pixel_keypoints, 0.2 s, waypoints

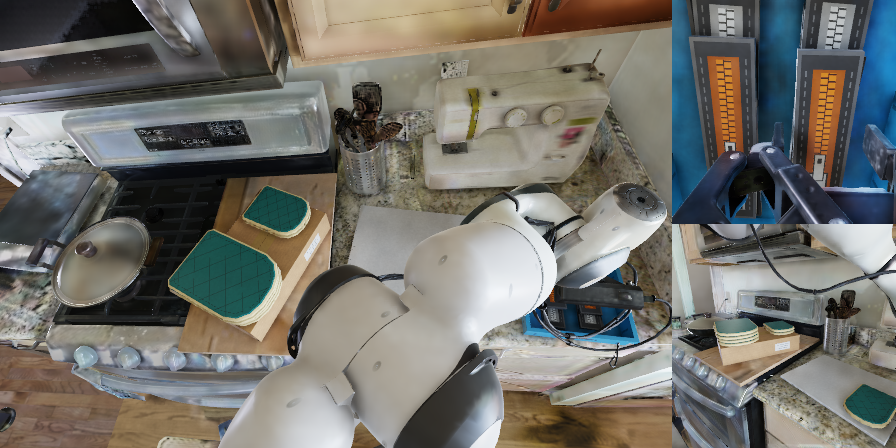R 487 127 799, 16 47 87, -98 -4 20, 62. Camera 847, -15 -53 -83

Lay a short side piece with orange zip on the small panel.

R737554501736585501693580503
